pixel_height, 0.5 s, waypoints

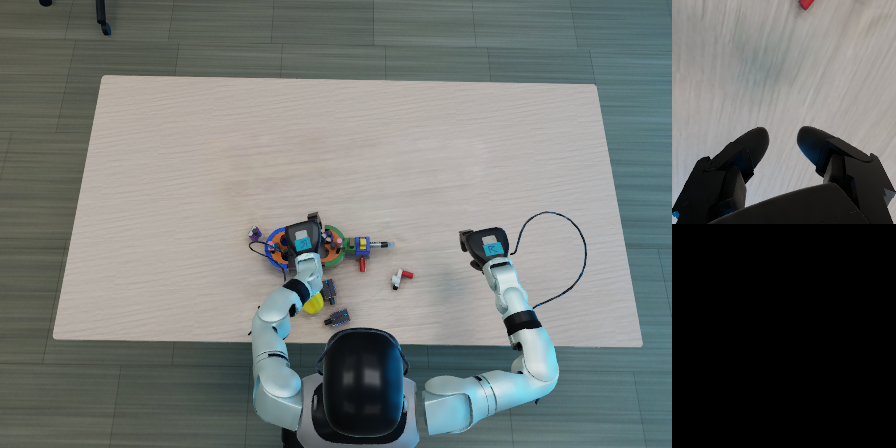R 329 1053 251, -1 100 1, -41 -2 91, 24, tips -11 66 126, -10 97 124, -47 42 56. L -36 1161 342, 24 88 40, -3 -41 91, 0, tips 8 77 122, 8 84 125, 46 40 54. Camera 1200, 1 95 30, 100 -1 0

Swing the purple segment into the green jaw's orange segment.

R470255147500500500505t500501500i500499500m500500500 L321225042500502499500t500500500
